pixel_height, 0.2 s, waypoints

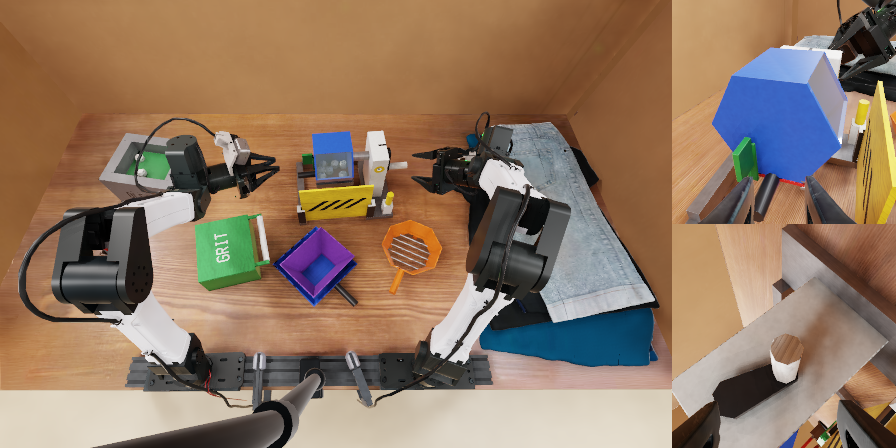R 206 673 511, -70 49 52, 6 76 -64, 55. L -147 620 475, 91 14 39, 40 -1 -92, 25. Camera 805, 0 89 46, 100 0 0

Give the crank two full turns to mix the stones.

R415167126498500500501 L272165184500500500501
